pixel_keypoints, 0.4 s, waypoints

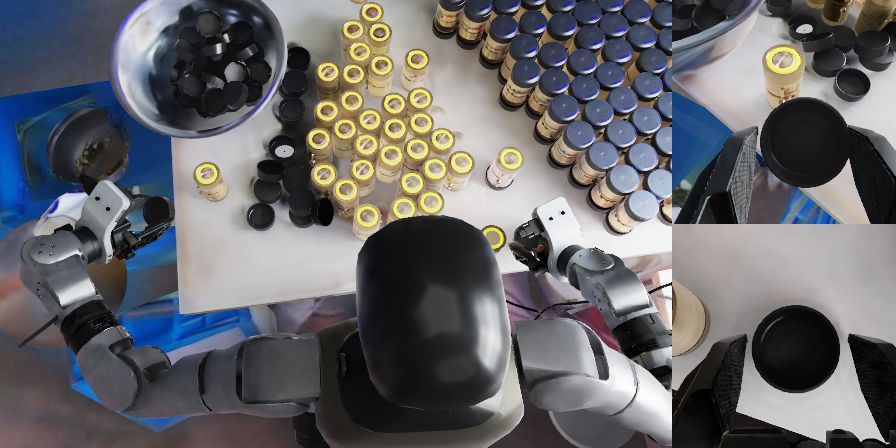R 305 22 967, -27 -29 92, 90 -41 13, 56. L -256 -20 874, 58 -40 71, 73 65 -23, 46. Camera 949, -1 -29 -96

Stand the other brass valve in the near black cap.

R763567405685534411726500412 L250532500334497502310461498
